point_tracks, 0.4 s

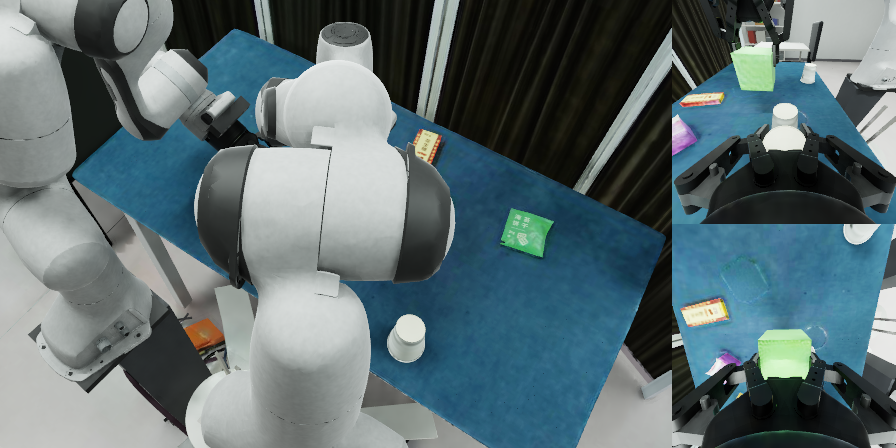R 15 -110 1123, 1 51 86, -56 72 -42, 61. L -127 -95 1195, 73 67 15, -55 70 -46, 50. Camera 1062, 0 -52 -85
0: (344.1, 126.8, 1.019)
1: (355.2, 153.3, 1.140)
2: (332.0, 181.6, 1.106)
10: (230.2, 138.0, 1.178)
11: (264.0, 189.6, 1.179)
12: (284.3, 166.8, 1.212)

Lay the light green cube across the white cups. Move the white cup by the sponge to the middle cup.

0: (341.4, 125.2, 1.011)
1: (350.8, 155.1, 1.129)
2: (330.5, 179.2, 1.098)
10: (232.0, 140.7, 1.182)
11: (264.9, 192.7, 1.188)
12: (285.4, 169.9, 1.218)
